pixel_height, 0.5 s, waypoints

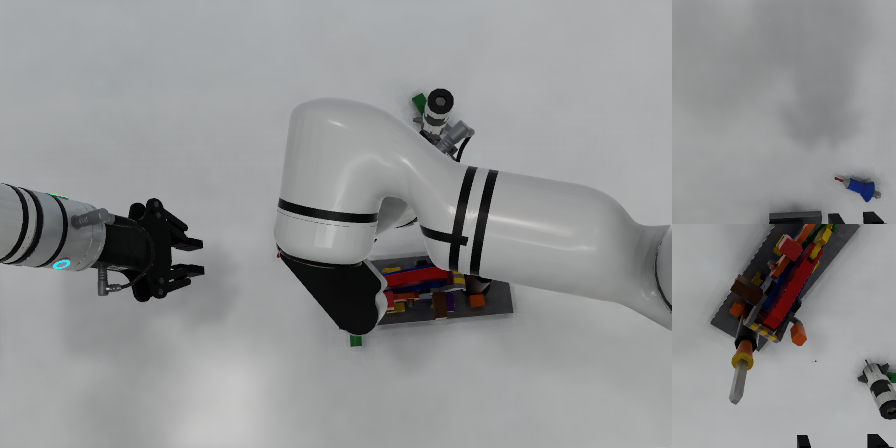R 118 741 230, 37 87 31, -65 1 76, 45. L -141 790 162, 49 87 5, -10 -1 100, 18. Camera 929, 0 97 24, 100 0 0

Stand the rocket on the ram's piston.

R456107152502399501501 L189258139500500500499
